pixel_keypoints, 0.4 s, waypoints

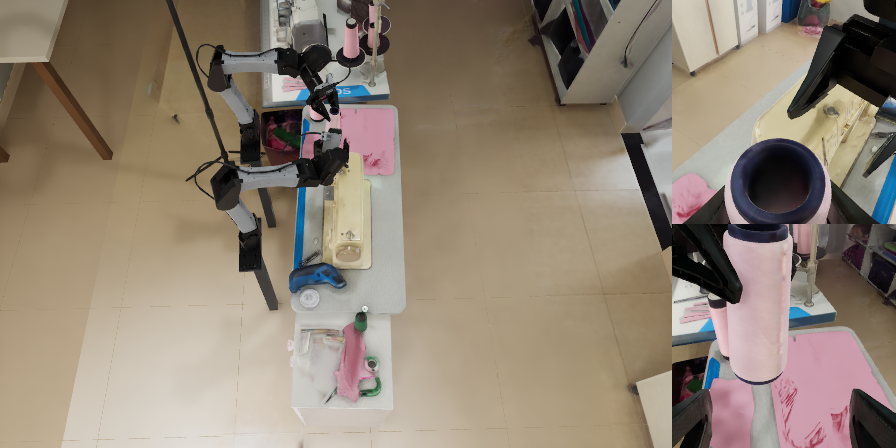R -6 -280 1671, 15 -74 66, 99 13 -8, 70. L -9 -369 1680, 52 85 3, -81 51 -31, 40. Camera 1647, -1 -45 -89

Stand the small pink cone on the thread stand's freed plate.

R475460466484422473509445463 L463256527488292536491287530
